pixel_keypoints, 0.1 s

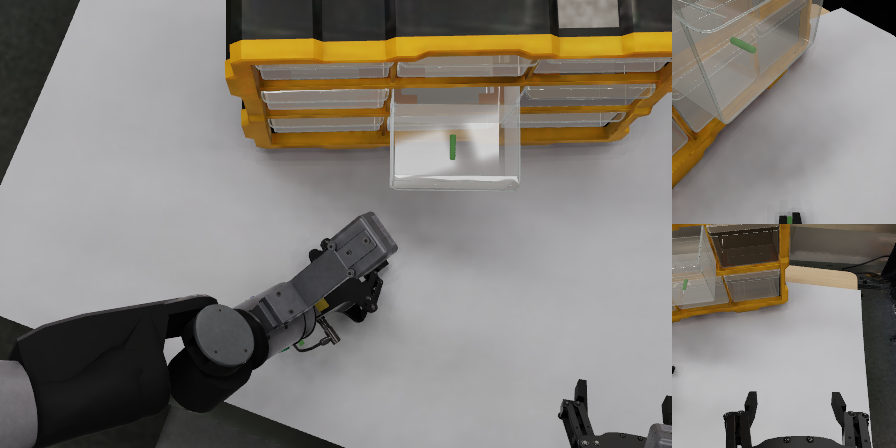R 256 160 941, 15 -68 72, 98 19 -2, 70. L 41 41 1125, 58 -29 76, 58 80 -14, 4. Camera 1127, 0 -17 -99

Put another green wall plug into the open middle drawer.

L470615500544568500532546500
